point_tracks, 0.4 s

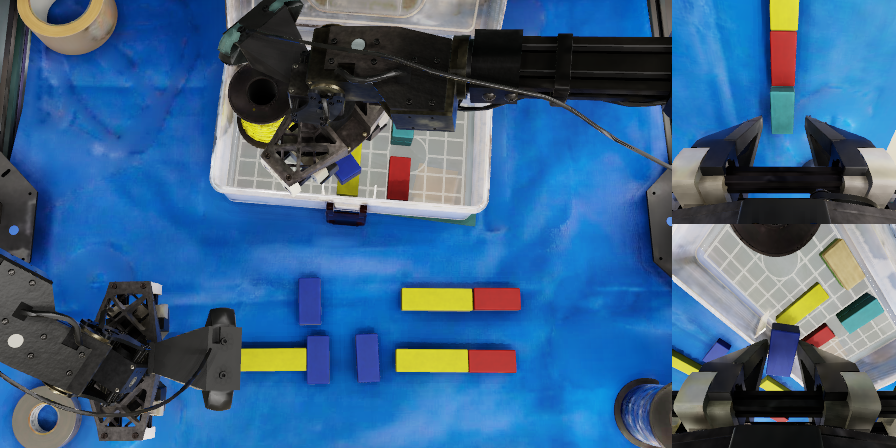R -1 -77 699, 1 22 98, 73 -67 14, 27. L -202 151 713, 2 22 98, 1 98 -22, 39. Camera 787, 0 -21 -98
0: (333.7, 109.4, 0.582)
1: (319.2, 166.9, 0.696)
2: (350.9, 138.4, 0.702)
10: (114.6, 358.6, 0.596)
11: (151.7, 387.8, 0.706)
12: (154.4, 333.3, 0.719)

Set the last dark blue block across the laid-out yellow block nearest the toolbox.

0: (345.7, 119.0, 0.570)
1: (333.1, 172.9, 0.684)
2: (352.5, 148.8, 0.690)
10: (114.5, 358.6, 0.596)
11: (151.6, 388.3, 0.706)
12: (154.4, 332.8, 0.719)
